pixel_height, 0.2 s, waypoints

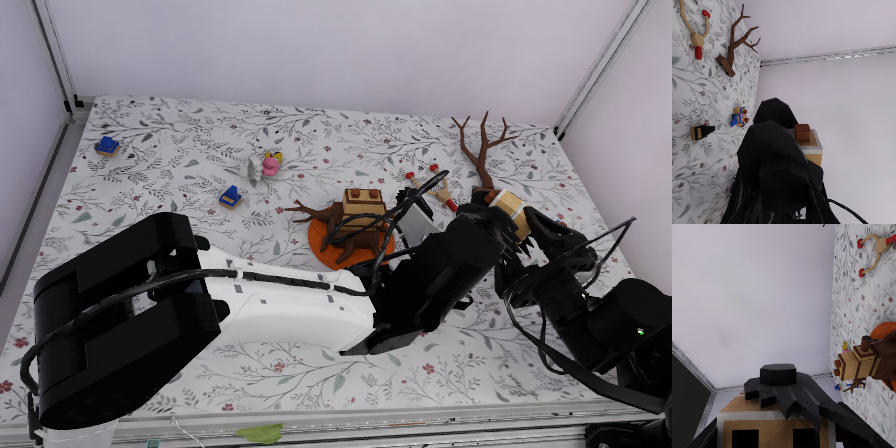R 324 467 400, -32 2 95, -17 98 -8, 74. L 269 451 387, 62 16 77, 17 -98 7, 29. Camera 699, 12 77 63, 99 -15 0

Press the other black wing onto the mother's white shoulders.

R515232232500500500487 L484229247500500500488
